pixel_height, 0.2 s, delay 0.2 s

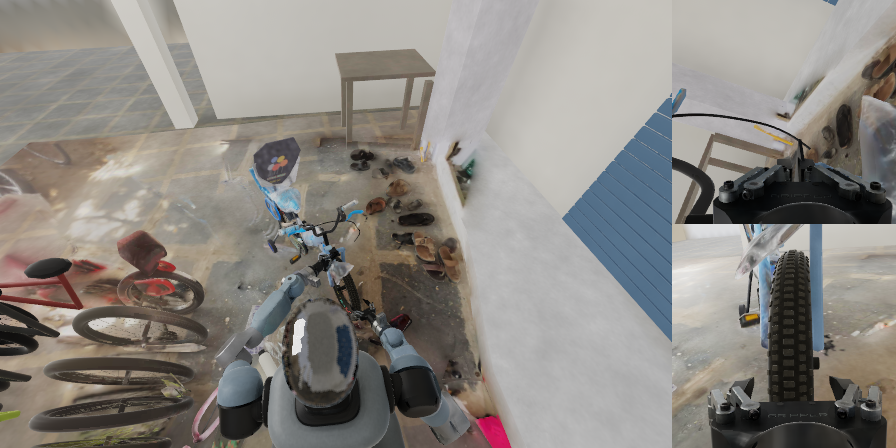R 74 1338 638, -48 40 78, 87 8 49, 78. L -24 1123 809, 66 18 73, 13 93 -34, 8. Camera 1670, -2 74 67, 100 3 0

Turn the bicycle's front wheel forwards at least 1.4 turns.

R354294370502504507498 L338249571504501497492
